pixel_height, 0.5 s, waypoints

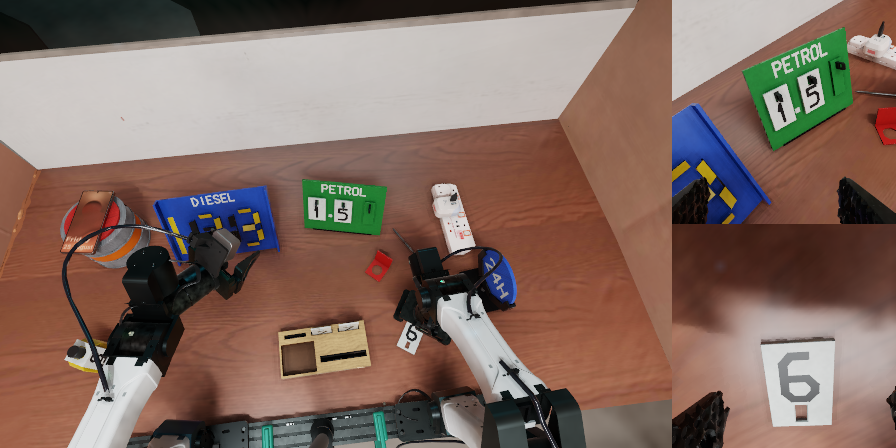R 173 826 161, 0 100 0, 88 0 -47, 77. L -190 632 269, 57 37 73, 77 8 -64, 58. Camera 878, -2 89 45, 100 2 0

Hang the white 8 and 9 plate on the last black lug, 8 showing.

R417325013499500500503 L244246245500500500501
